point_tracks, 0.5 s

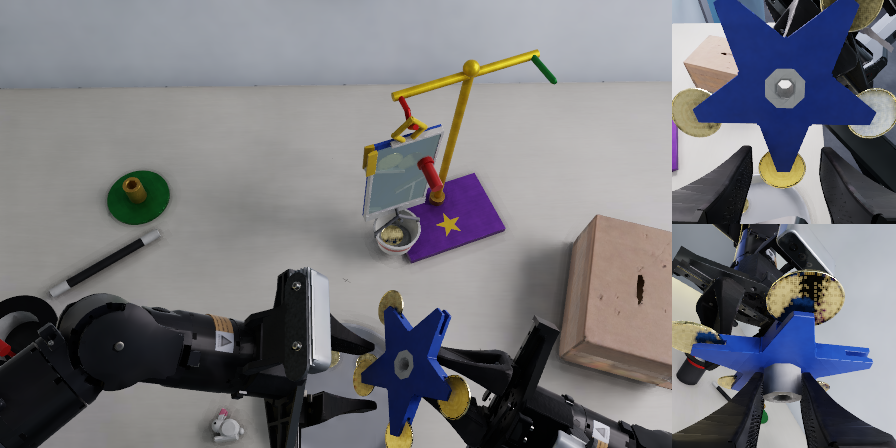R 80 127 530, -91 -42 4, 41 -89 -18, 24. L 20 135 544, 82 25 51, 1 89 -46, 44. Camera 862, -1 -47 -88
0: (556.6, 430.9, 0.525)
1: (418.0, 392.2, 0.534)
2: (440.2, 348.9, 0.526)
10: (236.4, 356.6, 0.483)
11: (359.6, 413.2, 0.529)
12: (357.4, 340.6, 0.559)

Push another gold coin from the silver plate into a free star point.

0: (558.0, 431.6, 0.522)
1: (421.8, 386.9, 0.530)
2: (437.7, 355.5, 0.524)
10: (235.9, 358.2, 0.490)
11: (355.2, 413.8, 0.539)
12: (353.1, 341.6, 0.569)
